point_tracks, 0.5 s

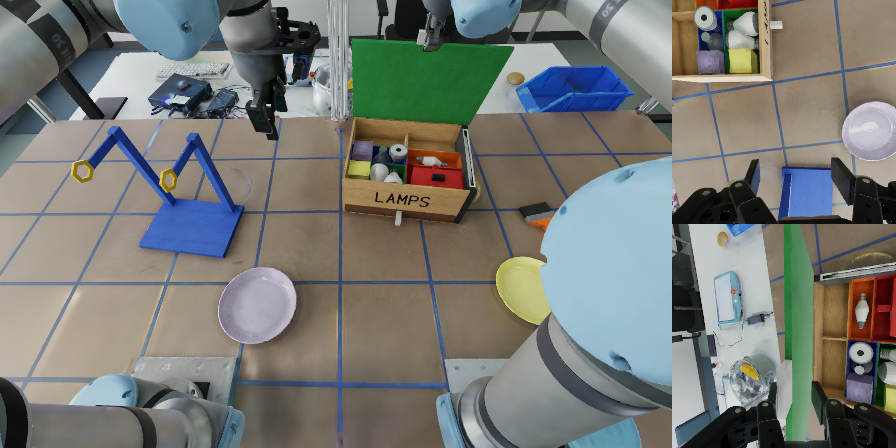R 203 -404 641, 10 2 99, -11 99 -1, 36. L -112 -195 568, 5 45 89, -15 89 -43, 70. Camera 750, -2 -55 -83
0: (444.1, -5.8, 0.522)
1: (430.9, 25.1, 0.641)
2: (428.0, 50.8, 0.641)
10: (260.5, 64.8, 0.461)
11: (271.9, 140.6, 0.549)
12: (283.0, 105.9, 0.588)

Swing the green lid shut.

0: (443.2, 12.6, 0.510)
1: (430.3, 37.5, 0.628)
2: (427.0, 64.4, 0.631)
10: (260.6, 64.9, 0.461)
11: (272.0, 140.6, 0.549)
12: (283.1, 106.0, 0.588)
